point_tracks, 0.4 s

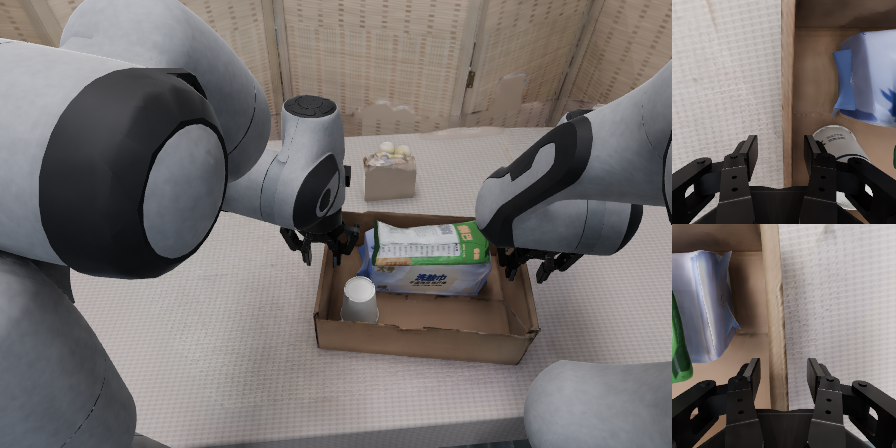R 328 84 851, 4 64 77, 99 7 -11, 40. L -25 60 892, 2 66 75, 99 7 -10, 40. Camera 825, -3 -65 -76
0: (546.8, 228.7, 0.759)
1: (508.7, 271.1, 0.855)
2: (544.8, 274.1, 0.848)
10: (318.6, 212.6, 0.801)
11: (338.6, 258.7, 0.889)
12: (305.7, 256.0, 0.895)

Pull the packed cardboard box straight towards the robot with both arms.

0: (543.1, 230.7, 0.763)
1: (505.6, 274.0, 0.857)
2: (541.5, 276.8, 0.851)
10: (321.3, 213.1, 0.802)
11: (341.4, 258.8, 0.890)
12: (308.2, 256.3, 0.896)
